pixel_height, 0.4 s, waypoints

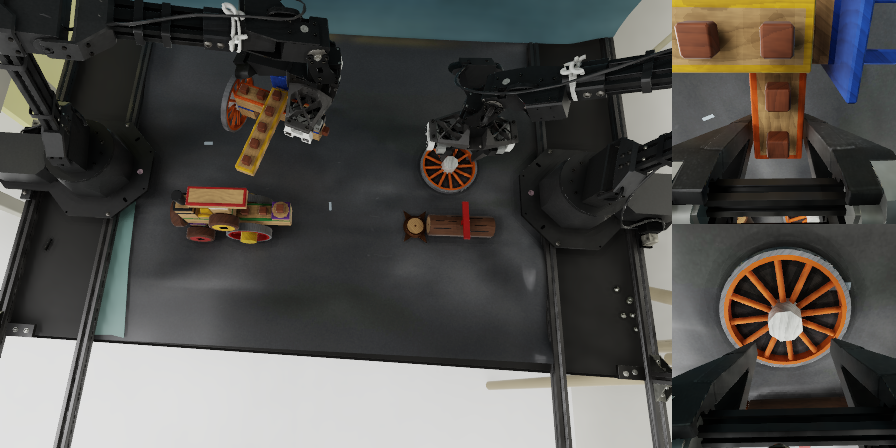R 245 749 353, 2 100 -1, 100 -2 -2, 53. L -34 669 385, -7 100 3, 34 0 94, 31. Camera 811, 1 96 27, 100 -1 0

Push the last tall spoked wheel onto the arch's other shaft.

R453163030500492500499 L310112147499486500469
